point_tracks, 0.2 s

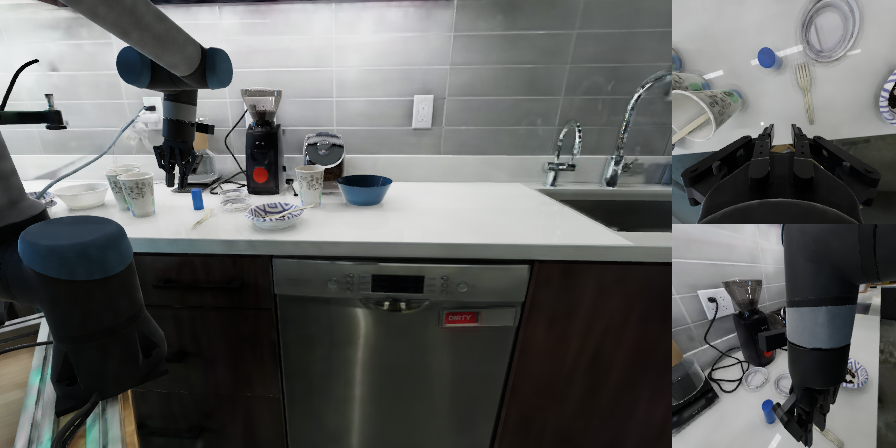R -413 -110 873, -17 95 25, 94 23 -23, 28. Camera 310, -1 -94 -35
0: (179.0, 134.3, 0.843)
1: (168.7, 179.8, 0.878)
2: (184.2, 183.5, 0.867)

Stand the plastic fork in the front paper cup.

0: (178.4, 144.3, 0.809)
1: (176.8, 190.2, 0.865)
2: (194.4, 192.2, 0.859)
